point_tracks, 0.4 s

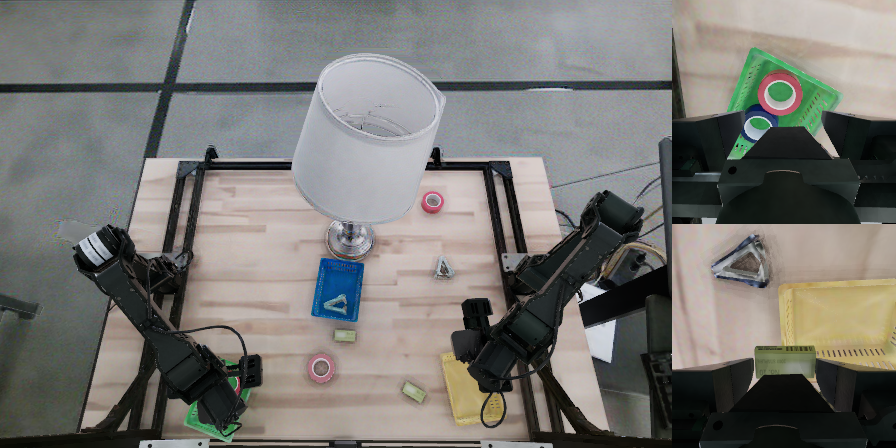R 299 279 915, -17 42 89, 9 91 -41, 51. L -246 341 898, 1 44 90, 99 -13 6, 78. Camera 1052, -1 -42 -91
0: (498.0, 339.8, 0.808)
1: (466.3, 332.7, 0.929)
2: (473.4, 365.6, 0.900)
10: (208.1, 373.4, 0.790)
11: (246.2, 376.5, 0.900)
12: (201.3, 383.4, 0.895)

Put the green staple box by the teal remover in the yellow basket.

0: (503.6, 352.5, 0.798)
1: (472.8, 353.3, 0.911)
2: (476.2, 367.5, 0.899)
10: (208.1, 373.5, 0.790)
11: (246.4, 376.5, 0.900)
12: (201.1, 383.5, 0.894)
